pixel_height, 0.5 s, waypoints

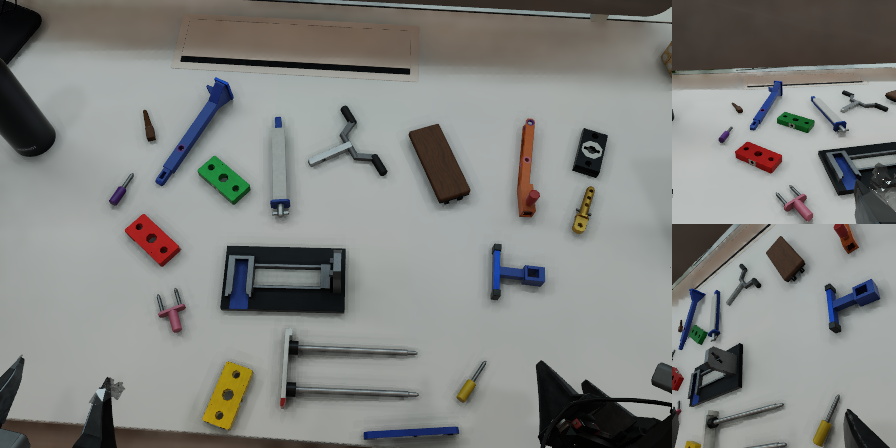R 228 591 105, -28 46 84, 76 64 -10, 81. L -270 596 108, 21 6 98, 98 -2 -21, 89. Camera 765, 0 91 42, 100 0 0

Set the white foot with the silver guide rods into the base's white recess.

R478357154427516557499
